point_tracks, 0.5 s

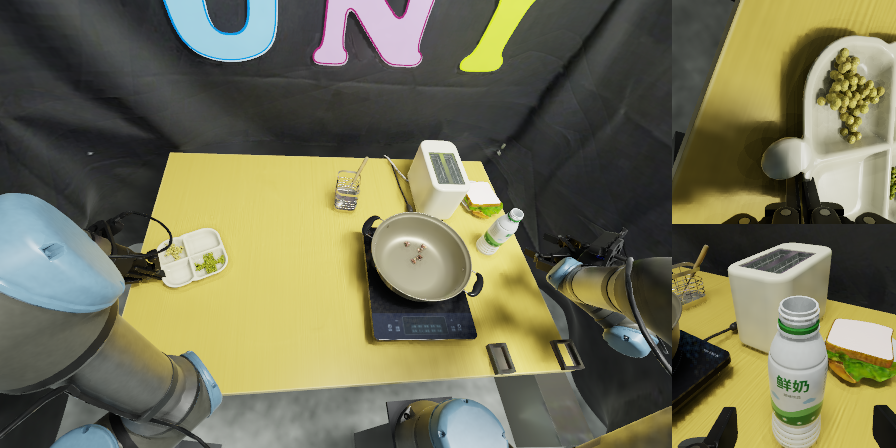R 545 51 902, -56 -39 73, 82 -42 40, 88. L -465 133 863, 28 37 89, 84 -54 -5, 6. Camera 854, 12 -57 -82
0: (582.9, 263.4, 0.814)
1: (522.9, 251.4, 0.880)
2: (545.4, 234.1, 0.923)
10: (119.5, 262.5, 0.757)
11: (163.1, 271.9, 0.862)
12: (155.2, 277.1, 0.863)

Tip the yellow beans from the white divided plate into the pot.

0: (582.9, 263.4, 0.814)
1: (522.9, 251.4, 0.881)
2: (545.4, 234.2, 0.924)
10: (122.7, 242.4, 0.708)
11: (167.8, 256.6, 0.813)
12: (161.0, 260.6, 0.814)
